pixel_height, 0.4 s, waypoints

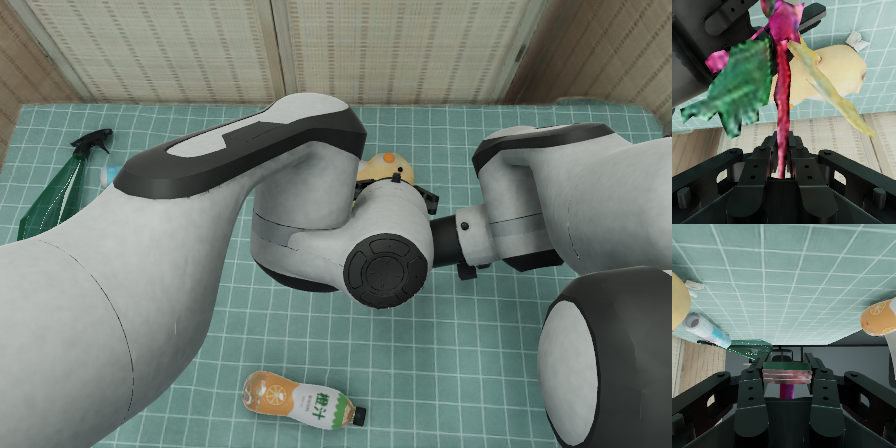R 45 746 250, -90 43 -6, 6 -1 -100, 31. L 76 633 323, 12 76 63, -98 1 18, 7. Camera 880, -1 92 38, 100 1 0

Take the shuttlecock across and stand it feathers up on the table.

R369257134500500500499 L392187248500500500529
